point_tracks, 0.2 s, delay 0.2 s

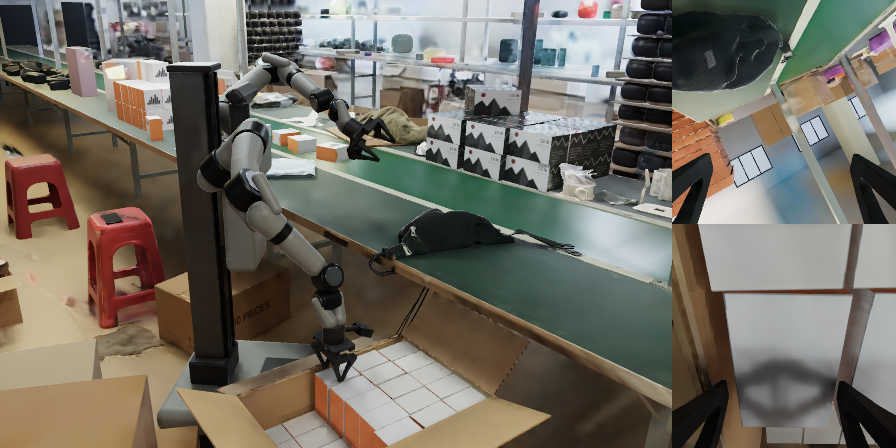R -7 369 1490, -1 94 34, 54 29 -79, 68. L 143 -222 1757, 81 56 -17, 56 -66 50, 88. Camera 1092, 0 -94 -34
0: (333.7, 328.6, 1.449)
1: (324.1, 362.4, 1.524)
2: (343.1, 379.3, 1.455)
10: (351.2, 127.9, 1.778)
11: (393.4, 138.5, 1.785)
12: (374.6, 160.2, 1.730)

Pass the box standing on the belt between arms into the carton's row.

0: (335.1, 299.1, 1.404)
1: (324.9, 335.6, 1.479)
2: (344.3, 351.7, 1.409)
10: (351.2, 127.9, 1.778)
11: (393.6, 138.4, 1.785)
12: (374.4, 160.5, 1.730)
